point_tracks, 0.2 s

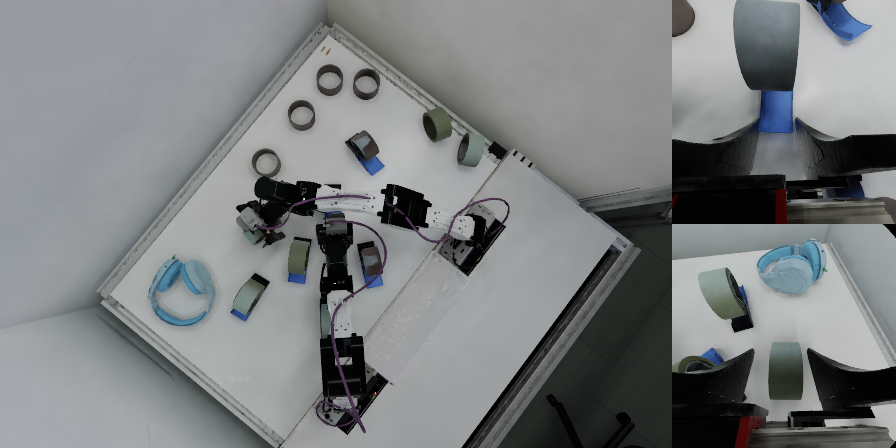R -238 31 1085, -69 66 30, -67 -73 7, 86. L -7 -2 1162, -6 -83 56, 100 -8 0, 54. Camera 1184, 1 -7 -100
0: (280.9, 206.9, 1.049)
1: (266.4, 248.1, 1.082)
2: (242.4, 221.4, 1.089)
10: (336.4, 257.3, 1.096)
11: (345.8, 222.5, 1.162)
12: (322.0, 224.3, 1.162)

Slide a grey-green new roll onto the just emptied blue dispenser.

0: (279.7, 206.0, 1.051)
1: (263.5, 246.6, 1.082)
2: (240.3, 219.1, 1.088)
10: (336.4, 257.3, 1.096)
11: (341.9, 222.8, 1.162)
12: (325.9, 224.0, 1.162)
